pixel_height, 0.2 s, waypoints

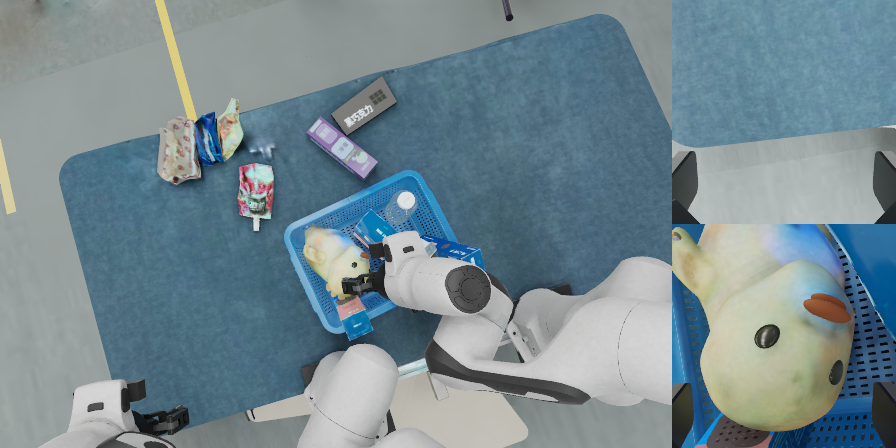R 64 981 32, -40 92 8, 90 36 25, 85. L -308 842 -207, 0 100 0, 99 0 16, 85. Camera 1158, 0 99 14, 100 0 0

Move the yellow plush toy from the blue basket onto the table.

R355278150499499499500 L153416316
